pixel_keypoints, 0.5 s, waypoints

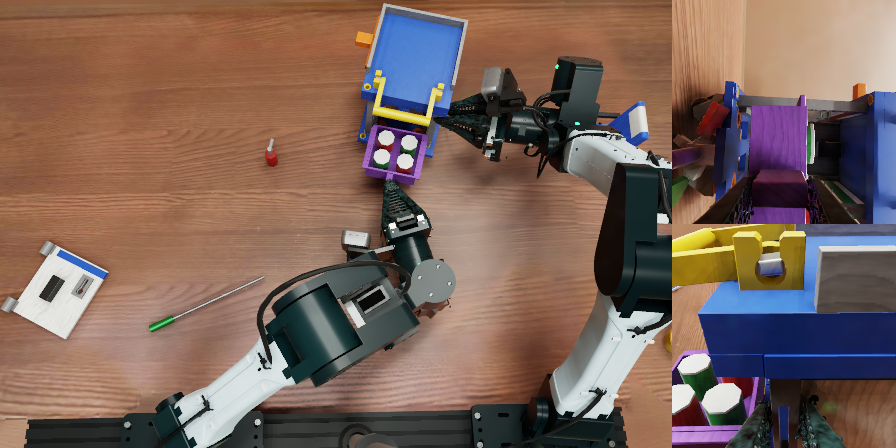R 165 -163 857, -96 -17 24, 24 -92 31, 12. L 82 -52 873, -27 -91 30, -4 -30 -95, 22. Camera 899, 0 -33 -95

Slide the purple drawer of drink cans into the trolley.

R691354500608347502610330498 L575559516552447524550457510
